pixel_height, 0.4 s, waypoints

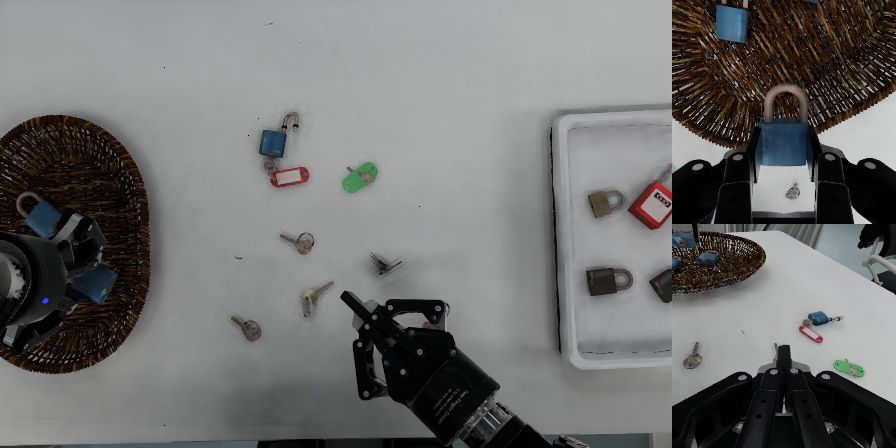R 5 593 -12, -68 34 64, 63 -18 76, 0. L -275 590 11, 0 100 2, 45 -2 89, 35. Camera 703, -2 99 12, 100 2 0

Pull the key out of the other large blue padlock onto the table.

R359300111501501500500 L088280049502495509465
